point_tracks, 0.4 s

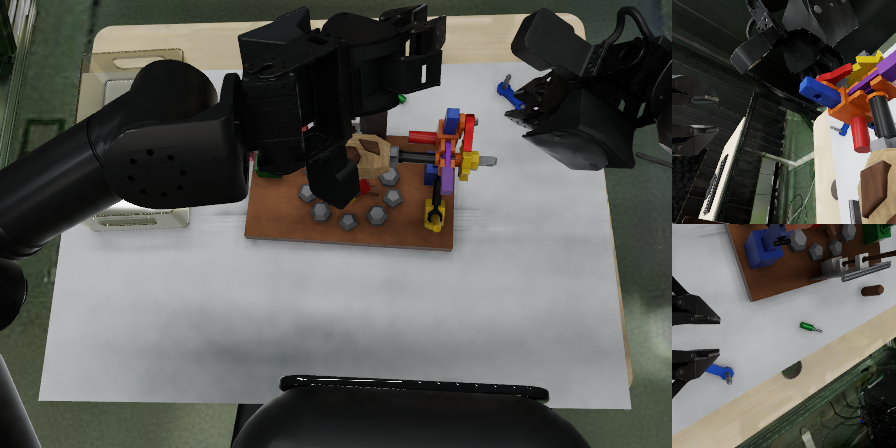R 250 -157 789, -35 -7 93, 43 -90 10, 23. L 94 -204 606, 68 -51 52, -73 -42 54, 22. Camera 821, -6 -29 -96
0: (589.6, 94.8, 0.677)
1: (515.9, 121.2, 0.787)
2: (528.5, 93.2, 0.791)
10: (348.9, 70.3, 0.544)
11: (411.1, 21.6, 0.617)
12: (443.8, 31.4, 0.595)

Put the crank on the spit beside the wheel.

0: (561.1, 53.1, 0.711)
1: (517.7, 104.9, 0.825)
2: (537.7, 84.9, 0.832)
10: (348.7, 70.5, 0.544)
11: (410.5, 21.6, 0.618)
12: (444.0, 31.6, 0.595)
